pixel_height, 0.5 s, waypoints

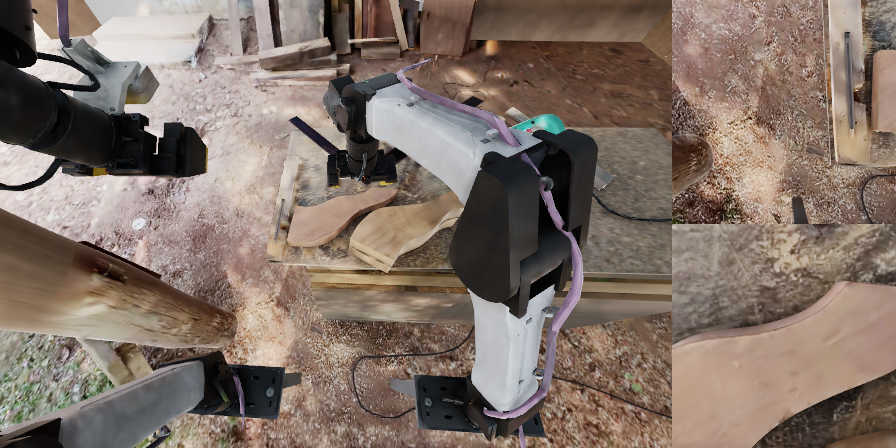R 47 432 378, 5 96 26, 100 -6 1, 93. L -249 236 247, 4 88 48, 100 -2 -4, 94. Camera 545, -2 85 52, 100 3 0

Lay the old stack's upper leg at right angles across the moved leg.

R380183139488417503501 L162164309
